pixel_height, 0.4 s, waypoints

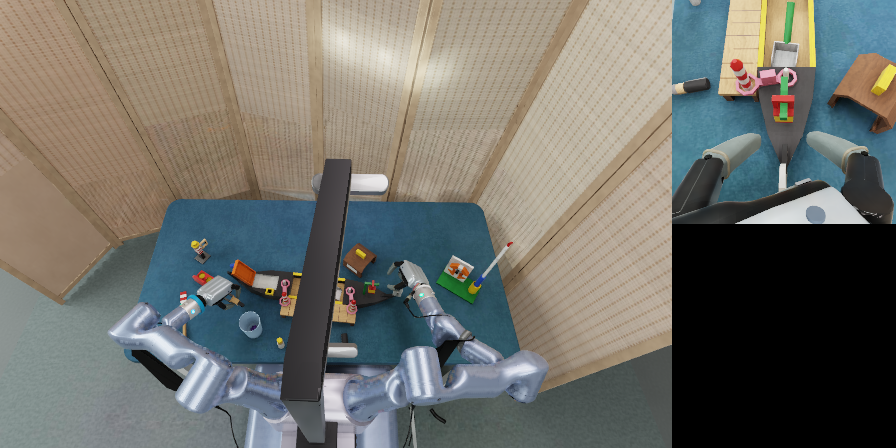R 201 1154 538, -65 75 5, 10 3 99, 36, tips 3 70 132, 5 129 139, -7 87 84, -25 86 81, -44 91 80. L -339 1272 504, 45 89 -10, 44 -12 89, 17, tips -1 72 135, 1 115 142, 11 83 87, 29 83 82, 48 89 80. Camera 1333, 1 83 55, 100 -2 0

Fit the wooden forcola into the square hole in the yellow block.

R389280178500500500504t500500500i500500500 L243301082538526522483i500500500
